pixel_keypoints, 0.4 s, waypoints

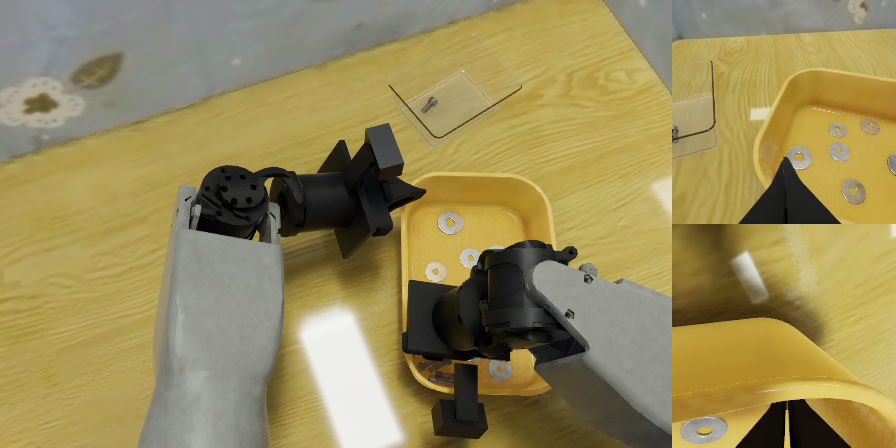R 96 119 652, -23 32 92, -97 -15 -19, 2. L 84 -31 653, 88 -9 47, 28 89 -37, 0. Camera 662, 0 -40 -92

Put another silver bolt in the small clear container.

R639632493598664493582661495 L480477510580481512573457513
